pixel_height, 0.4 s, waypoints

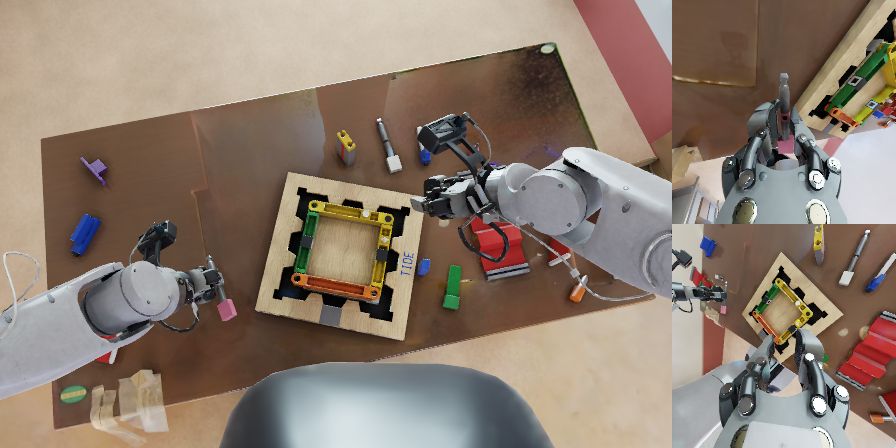R 138 750 260, -58 78 24, 75 40 52, 28. L -226 914 157, 26 93 27, 85 -35 39, 11. Camera 1005, 0 96 28, 100 0 0

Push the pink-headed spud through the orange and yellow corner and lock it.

R393207258500490491501 L235268105500483483489
